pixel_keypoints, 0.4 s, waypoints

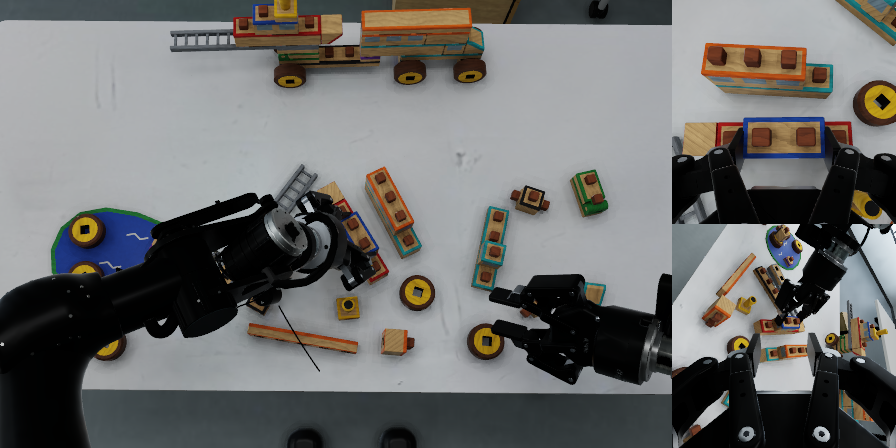R 193 103 788, -81 -17 56, -16 -85 -50, 46. L 30 18 964, 42 -3 91, 50 84 -20, 64. Camera 1005, 0 -26 -97

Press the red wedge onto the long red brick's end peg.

R769672500665661498663599501 L485530514529543516513504508
